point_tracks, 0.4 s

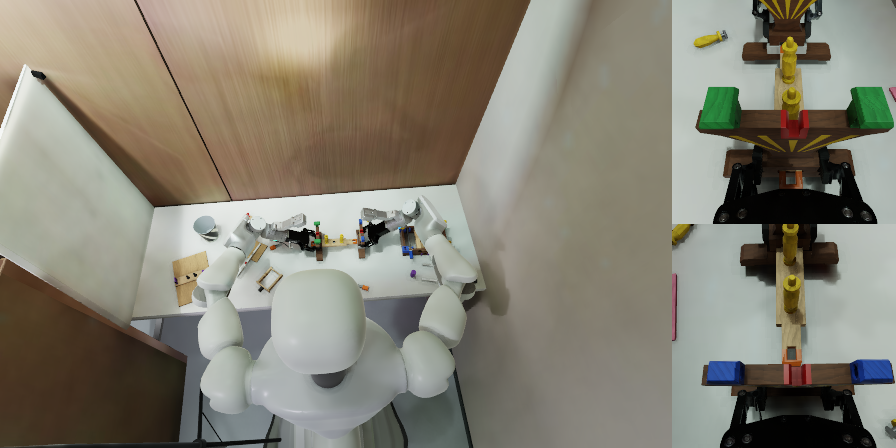R 108 58 1416, -70 41 59, -6 -85 53, 48. L -78 71 1415, 86 22 45, 6 85 -53, 48. Camera 1298, -3 -52 -85
0: (386.3, 226.4, 1.346)
1: (363.8, 246.1, 1.399)
2: (362.1, 231.3, 1.434)
10: (288.7, 235.8, 1.361)
11: (316.8, 249.4, 1.397)
12: (316.2, 234.5, 1.433)

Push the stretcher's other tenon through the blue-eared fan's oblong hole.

0: (383.6, 226.7, 1.346)
1: (360.5, 241.5, 1.410)
2: (360.0, 236.2, 1.423)
10: (288.6, 235.8, 1.361)
11: (316.6, 244.5, 1.409)
12: (316.4, 239.3, 1.421)
